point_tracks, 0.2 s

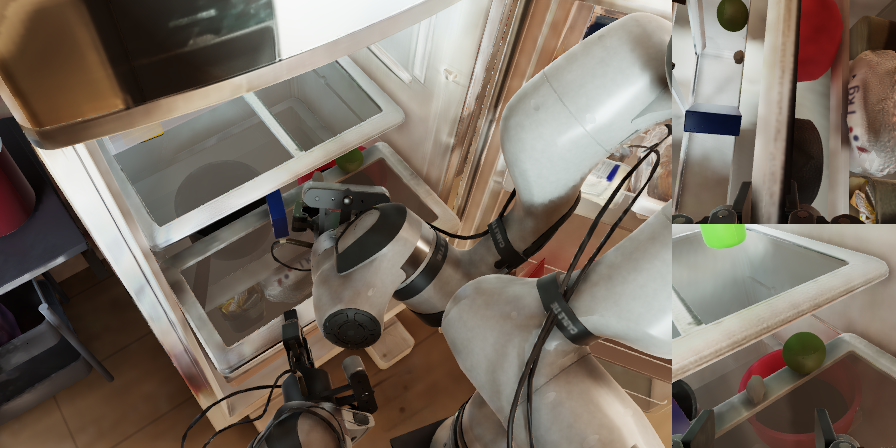R -3 -41 1019, -6 -47 88, 99 6 10, 67. L -71 161 1005, -21 -67 71, 20 68 71, 25. Camera 808, 0 -54 -84
0: (338.9, 234.6, 0.913)
1: (308.6, 197.7, 1.015)
2: (360.1, 201.2, 1.023)
10: (306.2, 384.2, 0.920)
11: (296.5, 329.3, 1.021)
12: (289.8, 313.8, 0.989)

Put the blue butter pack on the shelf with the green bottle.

0: (329.1, 230.1, 0.896)
1: (291.5, 205.5, 1.000)
2: (343.2, 201.6, 1.013)
10: (315.6, 394.1, 0.909)
11: (306.0, 332.5, 1.001)
12: (302.9, 325.7, 0.987)
